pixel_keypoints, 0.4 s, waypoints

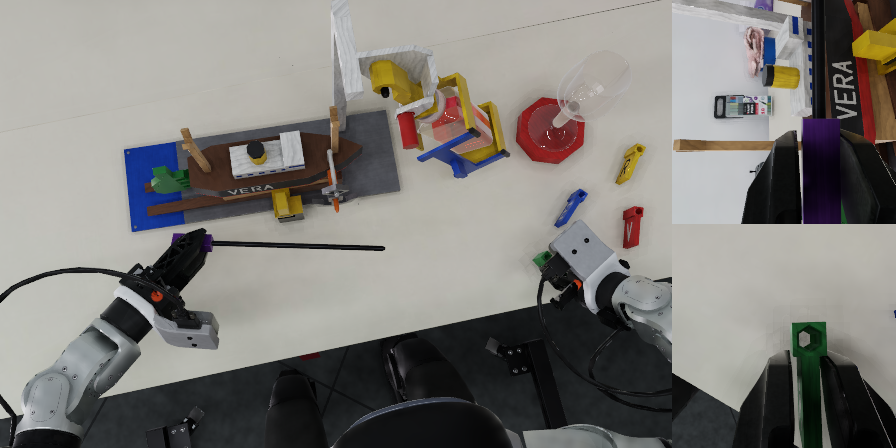R 281 56 809, -37 -23 90, 75 -64 15, 12. L -154 21 703, 57 -70 43, 3 54 84, 15. Camera 844, 0 -19 -98

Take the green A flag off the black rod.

R791604500715566503726552500 L290649500367534491364520509
